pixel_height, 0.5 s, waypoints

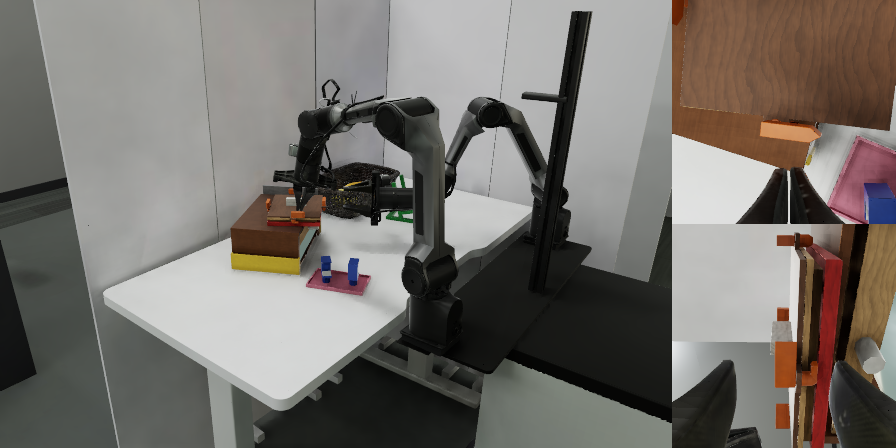R 33 491 1351, -100 0 2, 0 100 0, 45. L -81 457 1213, -19 94 29, 98 17 8, 0. Camera 636, 0 38 92, 100 -1 0

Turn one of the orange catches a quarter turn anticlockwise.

R348198145500500500501 L301214151500500499500
